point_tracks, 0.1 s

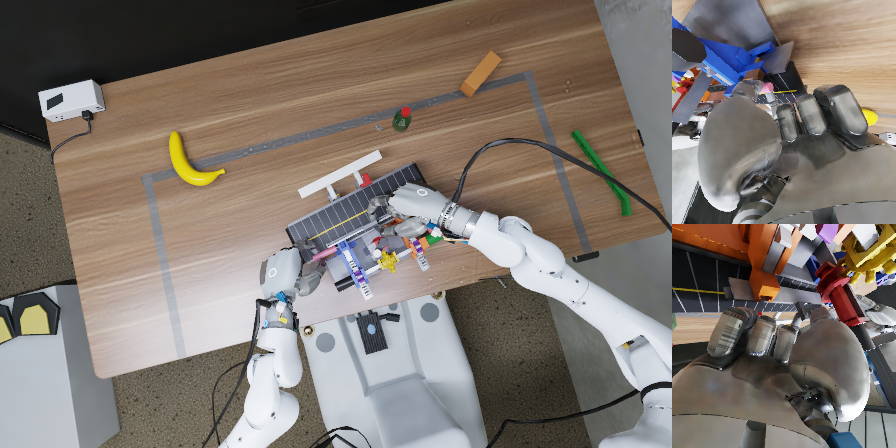R 82 -2 993, -55 36 75, 41 90 -13, 6, tips -56 -156 226, -55 -168 225, -28 -145 132, -7 -147 129, 13 -153 122. L -36 72 1016, 46 -7 88, -57 -78 24, 7, tips -61 159 213, -64 178 217, -33 152 123, -12 154 120, 8 159 113. Camera 1133, 0 -11 -99
0: (410.5, 201.4, 0.903)
1: (370.8, 217.8, 0.995)
2: (375.8, 228.7, 0.991)
3: (-0.056, -0.156, 0.226)
4: (-0.055, -0.168, 0.225)
5: (-0.028, -0.145, 0.132)
6: (-0.007, -0.147, 0.129)
7: (0.013, -0.153, 0.122)
10: (290.2, 263.8, 0.910)
11: (316.4, 251.3, 1.019)
12: (323.3, 261.0, 1.013)
13: (-0.061, 0.159, 0.213)
14: (-0.064, 0.178, 0.217)
15: (-0.033, 0.152, 0.123)
16: (-0.012, 0.154, 0.120)
17: (0.008, 0.159, 0.113)

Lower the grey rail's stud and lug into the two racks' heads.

0: (410.4, 201.6, 0.903)
1: (371.3, 219.2, 0.994)
2: (375.2, 227.5, 0.992)
10: (292.4, 263.2, 0.909)
11: (319.4, 252.1, 1.018)
12: (324.5, 259.3, 1.013)
13: (-0.062, 0.158, 0.214)
